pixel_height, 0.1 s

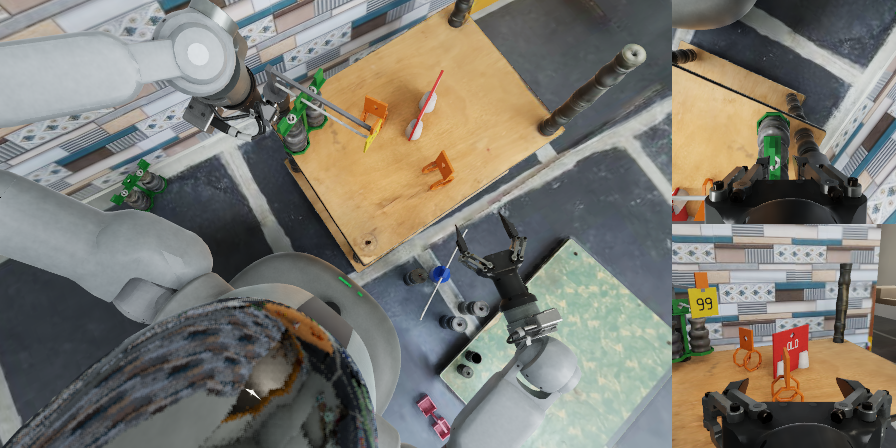R 300 758 174, -28 17 94, 96 1 28, 97. L -131 673 363, 14 96 23, -85 -1 53, 24. Camera 1257, 0 98 21, 100 0 0

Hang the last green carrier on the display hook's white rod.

R478220499500500500500 L253125569501496501501
